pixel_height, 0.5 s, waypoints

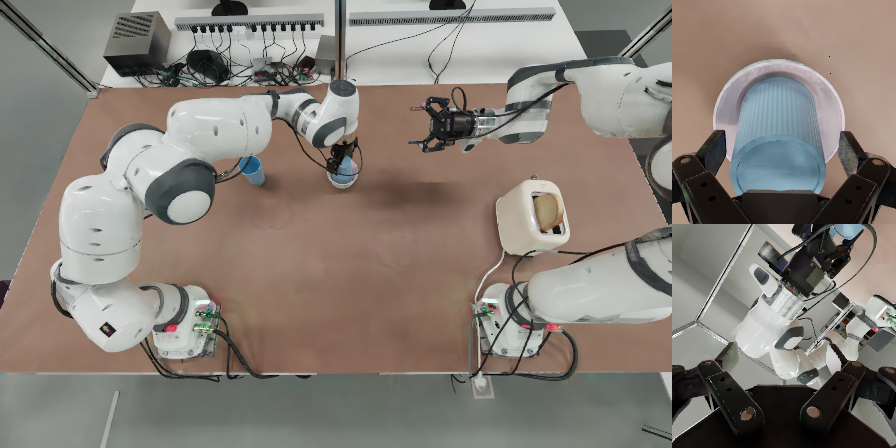R 210 621 537, -100 0 -2, 2 62 -79, 85. L 18 845 551, 1 100 0, 61 -1 79, 84. Camera 932, -1 94 35, 100 1 0

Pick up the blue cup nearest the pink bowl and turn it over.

R410127311500500500499 L341157142500505501501
